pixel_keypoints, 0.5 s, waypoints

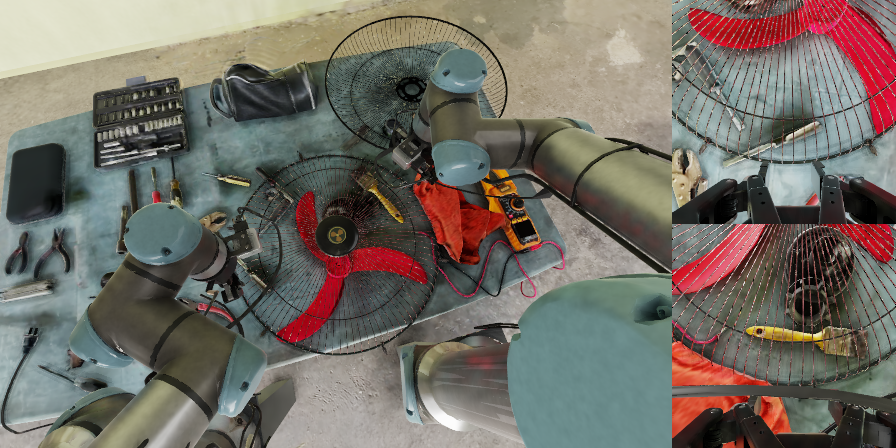R 178 -128 755, -3 32 95, -69 -69 22, 73. L -216 106 664, -2 32 95, 38 88 -29, 47. Camera 757, 0 -34 -94

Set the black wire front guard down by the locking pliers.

R578383539576434537558413528 L382552545404589539397553535
